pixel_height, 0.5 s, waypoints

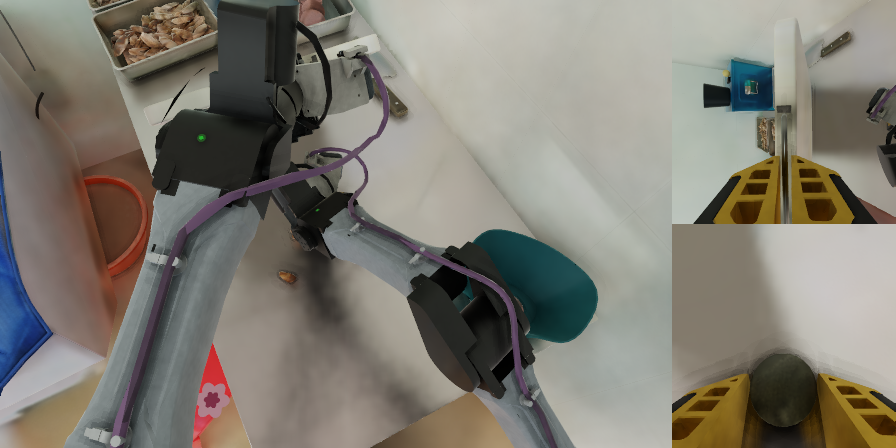R -17 736 444, 11 71 69, 99 -3 -13, 49. L -56 391 407, 7 50 86, 24 83 -50, 4. Camera 750, 0 88 47, 100 0 0

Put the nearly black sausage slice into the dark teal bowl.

R368215096495502502495 L289067369505500499496
